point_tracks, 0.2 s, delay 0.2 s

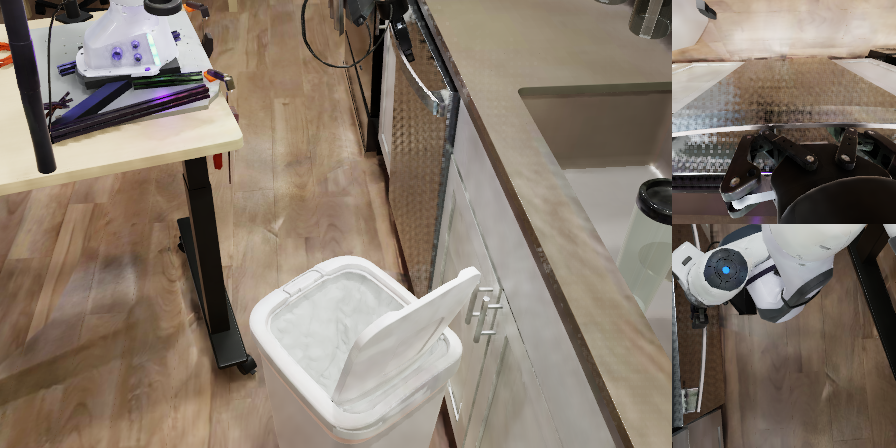R 184 -438 1748, 34 72 60, -8 -62 78, 89. Camera 701, 1 -75 -66
0: (394.3, 10.9, 1.675)
1: (411.3, 62.6, 1.705)
2: (404.6, 44.7, 1.790)

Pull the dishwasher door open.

0: (369.2, 15.0, 1.677)
1: (383.5, 67.6, 1.708)
2: (377.9, 49.7, 1.792)
